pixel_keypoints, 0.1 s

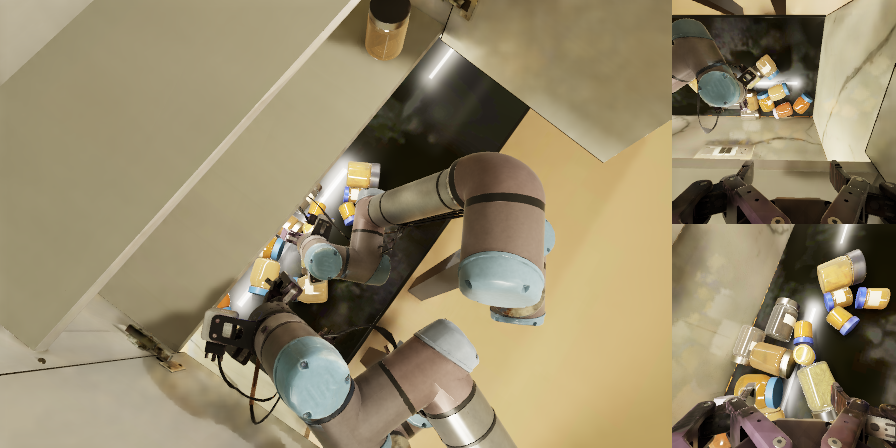R -87 43 1221, -21 -13 97, 90 35 24, 87. L -143 139 740, -40 -10 91, -61 77 -18, 88. Camera 1420, 0 -25 -97

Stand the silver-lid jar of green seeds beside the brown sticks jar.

R475558575456546578494547563
